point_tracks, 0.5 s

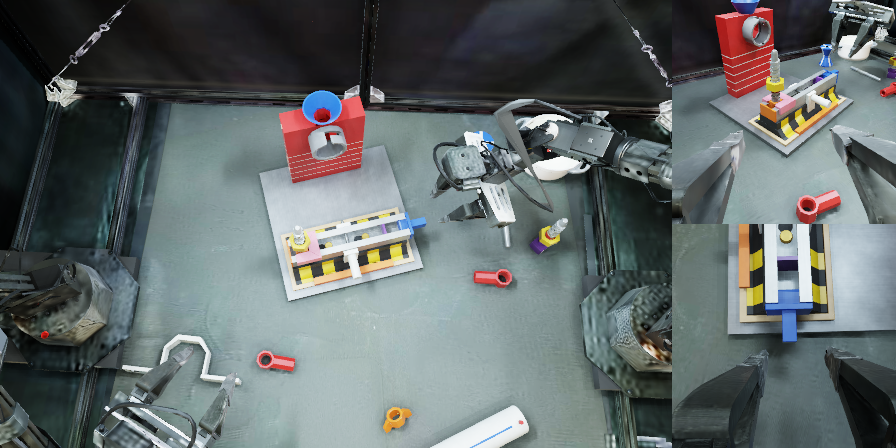R 169 -28 907, -63 41 66, -25 -91 32, 37. L -168 189 741, 51 -78 37, 86 46 -22, 58. Camera 943, 0 -36 -93
0: (501.3, 171.7, 0.827)
1: (445.9, 222.5, 0.897)
2: (434.9, 190.8, 0.916)
10: (151.8, 450.7, 0.696)
11: (233.1, 382.0, 0.732)
12: (185.4, 351.8, 0.750)

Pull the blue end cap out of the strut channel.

0: (503.5, 175.2, 0.832)
1: (448.9, 226.1, 0.902)
2: (438.2, 195.0, 0.922)
10: (151.9, 450.7, 0.696)
11: (233.5, 382.2, 0.732)
12: (185.2, 351.6, 0.750)
